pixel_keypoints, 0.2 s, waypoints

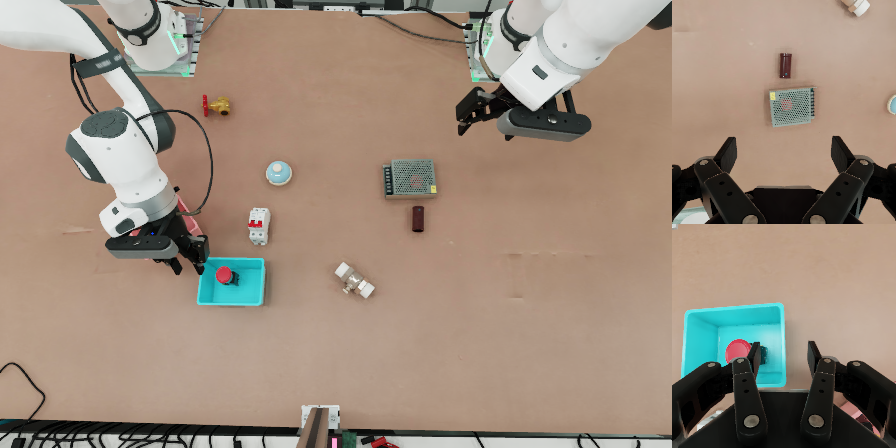R -319 98 819, 11 73 67, -99 1 15, 49. L 268 -165 688, -15 31 94, -99 -8 -14, 88. Camera 936, 0 -31 -95

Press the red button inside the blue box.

R314494436364557441316557449 L686304500617361500674371501
